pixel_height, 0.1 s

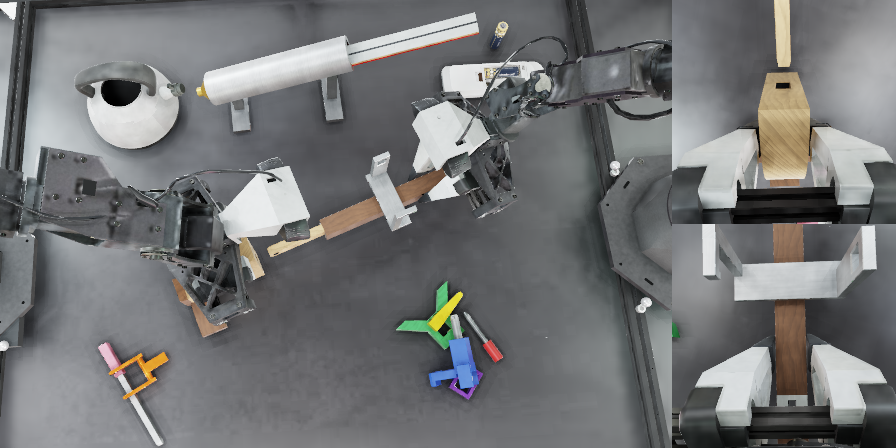R 107 720 242, -53 81 -23, -41 -1 91, 22. L -125 696 140, 10 99 5, 39 0 -92, 30. Camera 782, 0 97 26, 100 0 0

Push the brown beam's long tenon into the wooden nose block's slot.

R417186063500501501478 L232262086500500500470
